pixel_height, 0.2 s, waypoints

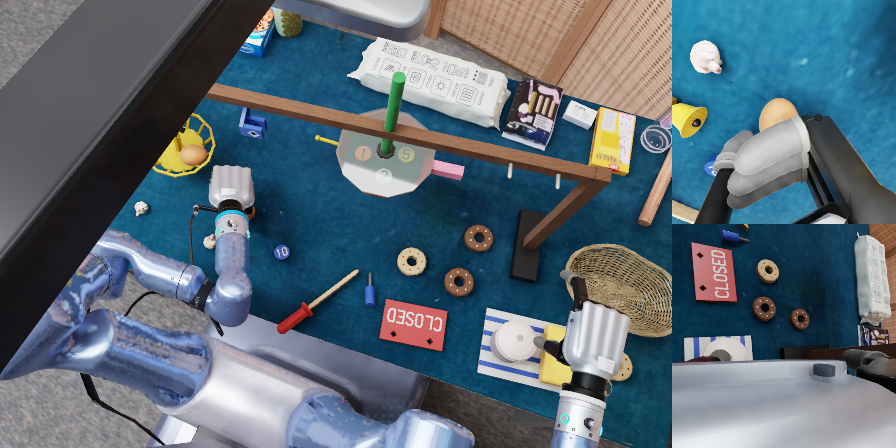R 348 858 169, -32 77 56, 31 -47 83, 99, tips -22 47 137, -29 165 135, -29 83 76, -47 87 73, -63 88 64. L -193 1039 426, 18 98 0, -2 0 100, 63, tips 33 68 137, 38 150 134, 36 85 76, 53 87 71, 70 91 66. Camera 1083, 0 94 35, 100 0 0

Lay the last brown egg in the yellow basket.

L243207036500500500508t500500500i500499500
